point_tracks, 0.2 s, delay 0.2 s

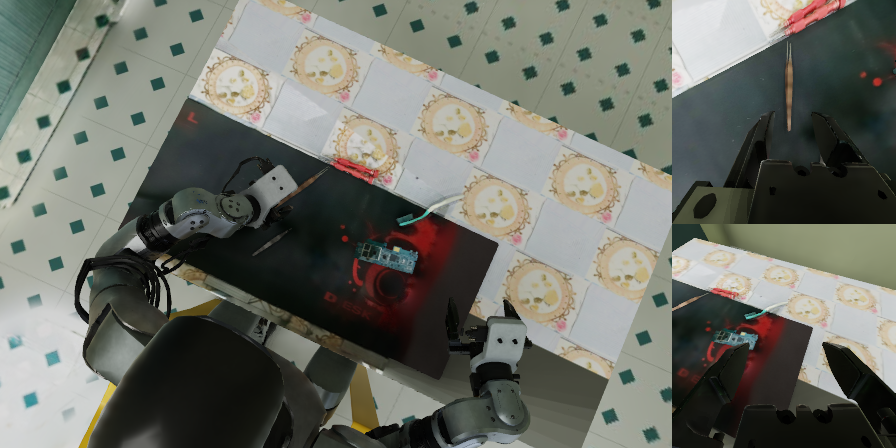R 232 132 681, 4 -74 67, 100 6 1, 82. L -103 -47 801, 42 -21 88, 58 81 -9, 41. Camera 840, 0 -9 -100
0: (495.3, 378.7, 0.601)
1: (448.1, 303.6, 0.681)
2: (510.7, 307.1, 0.682)
10: (243.1, 210.3, 0.695)
11: (291.1, 212.1, 0.799)
12: (272.8, 186.1, 0.804)

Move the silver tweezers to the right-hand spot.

0: (495.3, 378.7, 0.601)
1: (448.1, 303.6, 0.681)
2: (510.7, 307.1, 0.681)
10: (242.6, 208.9, 0.693)
11: (291.2, 210.1, 0.796)
12: (272.8, 184.4, 0.801)
